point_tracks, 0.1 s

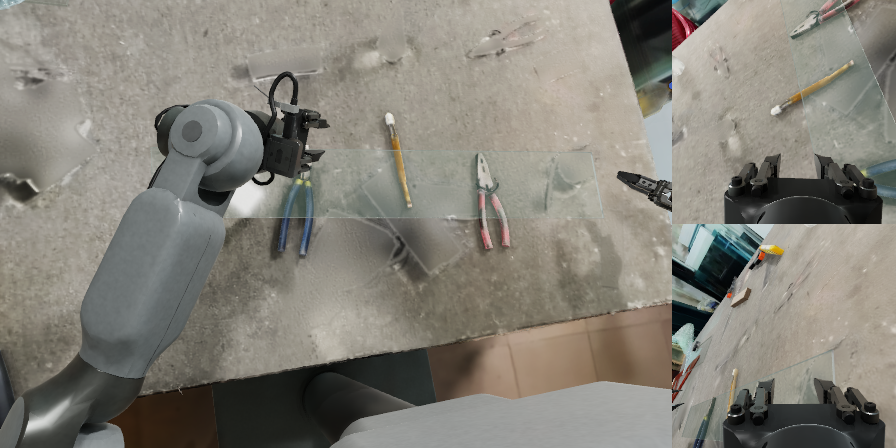R 512 -84 917, -78 -47 42, 45 4 89, 47. L -20 -133 806, 41 -18 89, -20 94 29, 40. Camera 867, 16 -21 -96
0: (696.5, 207.5, 0.867)
1: (624.9, 174.5, 0.887)
2: (623.3, 179.3, 0.947)
10: (284.7, 141.9, 0.699)
11: (319.3, 157.4, 0.815)
12: (326.7, 119.5, 0.798)

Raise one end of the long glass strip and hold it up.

0: (695.0, 206.8, 0.873)
1: (624.6, 173.5, 0.892)
2: (622.1, 178.9, 0.952)
10: (293.8, 137.4, 0.707)
11: (325.3, 154.5, 0.824)
12: (334.5, 118.4, 0.808)
